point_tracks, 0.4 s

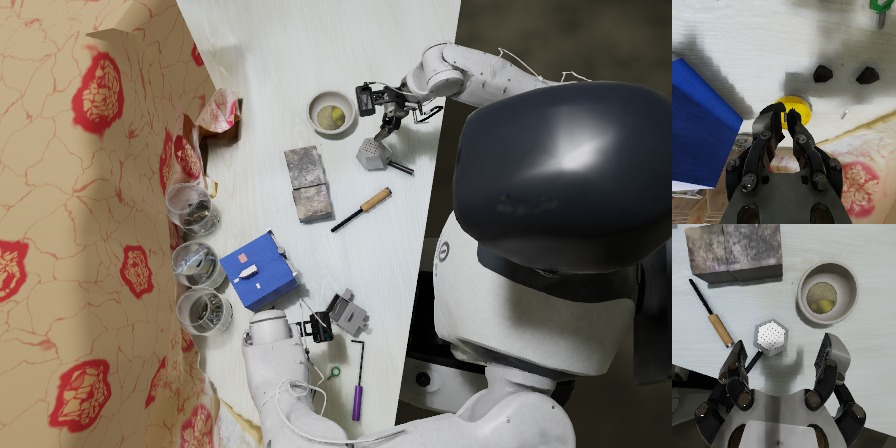R 94 -264 1181, -57 30 76, -15 -95 27, 100. L -128 289 1109, -1 28 96, 20 94 -27, 4. Camera 1206, 0 -27 -96
0: (404.3, 97.9, 1.089)
1: (376.6, 142.8, 1.165)
2: (368.6, 101.4, 1.197)
10: (277.5, 341.9, 0.994)
11: (284.2, 348.3, 1.106)
12: (282.5, 338.5, 1.112)

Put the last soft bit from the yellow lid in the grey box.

0: (404.3, 98.0, 1.089)
1: (376.6, 143.0, 1.165)
2: (368.6, 101.4, 1.197)
10: (295.3, 329.8, 0.998)
11: (301.2, 336.4, 1.111)
12: (298.4, 328.6, 1.116)
